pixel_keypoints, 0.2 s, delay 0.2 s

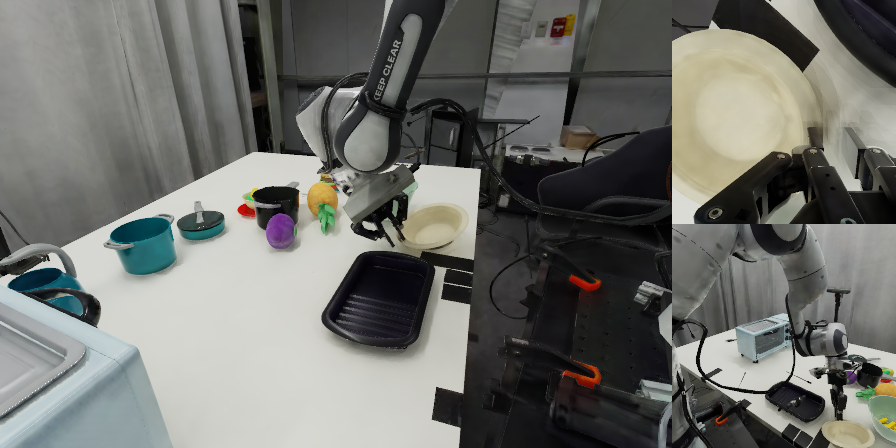R 129 30 791, 51 70 50, -82 57 4, 22. Camera 416, -3 -89 -45

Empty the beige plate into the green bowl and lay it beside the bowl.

R535447488568502489554516489
